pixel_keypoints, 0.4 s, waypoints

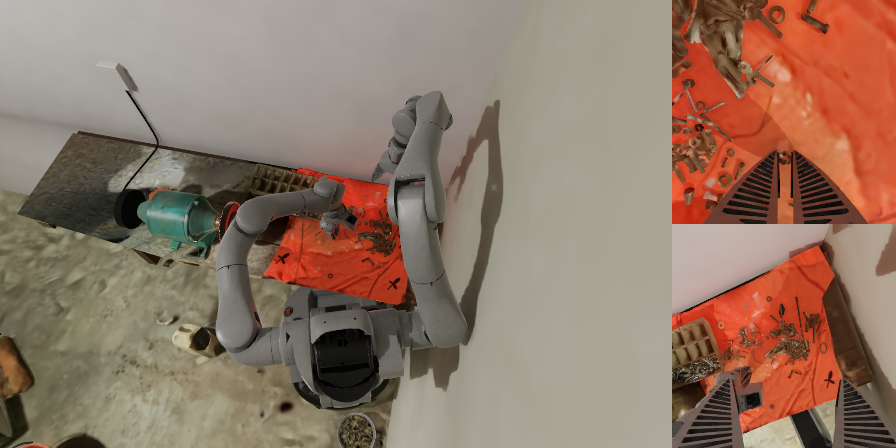R 177 -115 1256, -4 46 89, 81 53 -24, 119. L -8 46 1560, 2 47 88, -46 79 -41, 14. Camera 1418, -2 -47 -88

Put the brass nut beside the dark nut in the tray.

L497487474496513477499506474
